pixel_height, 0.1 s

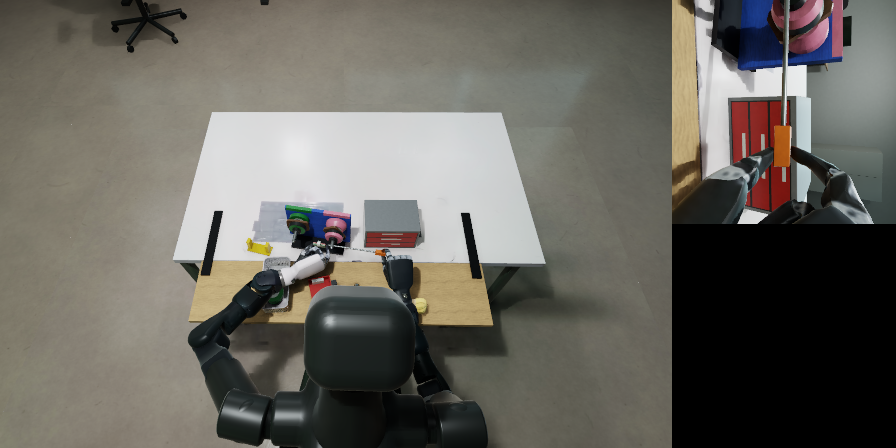R 134 1130 603, -27 30 91, 2 -95 32, 12, tips 8 95 172, 9 129 185, -5 90 119, -23 94 124, -42 95 121. L -74 1166 645, 16 10 98, 99 1 -16, 39, tips -14 106 165, -14 169 173, 1 110 113, 22 112 112, 38 116 113. Camera 1257, -1 85 53, 100 1 0

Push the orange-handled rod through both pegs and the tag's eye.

R379252128501500500488t500500500l500500500 L319247092500500500461t500499500i500500500l500500500
